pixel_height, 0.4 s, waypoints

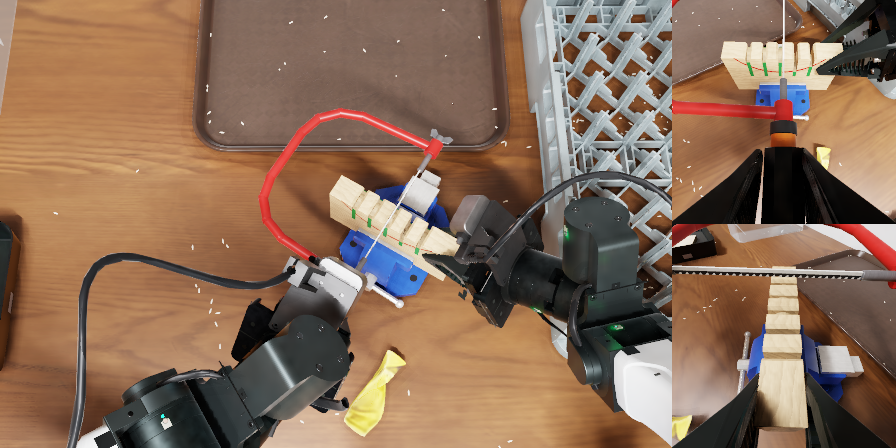R 108 782 250, -75 47 46, 52 -1 86, 27. L -13 728 166, 38 69 61, 85 -1 -52, 24. Camera 897, -1 94 34, 100 1 0

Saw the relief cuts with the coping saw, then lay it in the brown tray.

R442249115500500500473 L318328160499500501476
